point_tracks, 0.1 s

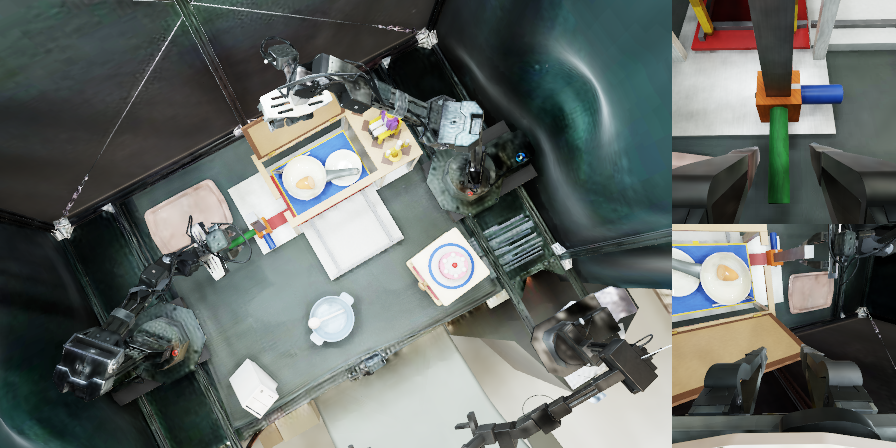R -118 -211 1094, -44 24 87, -80 32 -50, 34. L -269 46 1384, 61 -25 75, 49 86 -11, 35. Camera 1459, 0 -14 -99
0: (301.7, 98.6, 0.990)
1: (290.8, 121.4, 1.107)
2: (269.0, 127.1, 1.080)
10: (199.3, 254.7, 1.294)
11: (240.4, 250.3, 1.381)
12: (230.7, 232.4, 1.387)

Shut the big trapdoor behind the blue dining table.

0: (302.7, 80.6, 0.993)
1: (289.5, 108.2, 1.108)
2: (268.2, 113.3, 1.078)
10: (199.3, 254.7, 1.294)
11: (240.5, 250.4, 1.382)
12: (230.6, 232.3, 1.388)
